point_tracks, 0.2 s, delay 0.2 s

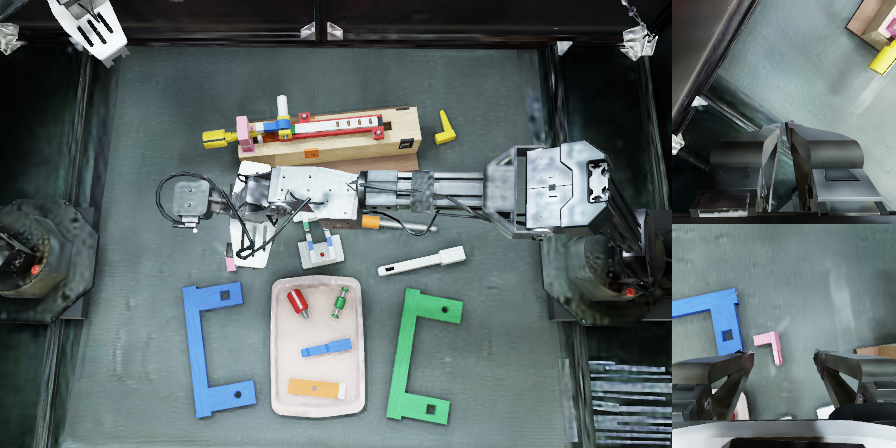R -153 11 908, -43 24 87, 3 -96 28, 53. L -330 -253 853, 4 17 98, 61 78 -16, 1. Camera 993, 1 -25 -97
0: (261.8, 211.6, 0.803)
1: (235.3, 254.2, 0.898)
2: (239.0, 209.0, 0.918)
10: (68.8, 5.1, 0.735)
11: (112.8, 54.8, 0.852)
12: (104.8, 44.1, 0.855)

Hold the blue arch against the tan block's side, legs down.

0: (245.6, 240.1, 0.823)
1: (218.6, 281.4, 0.913)
2: (218.6, 235.6, 0.933)
10: (68.1, 3.3, 0.733)
11: (112.7, 53.1, 0.850)
12: (104.7, 42.4, 0.853)
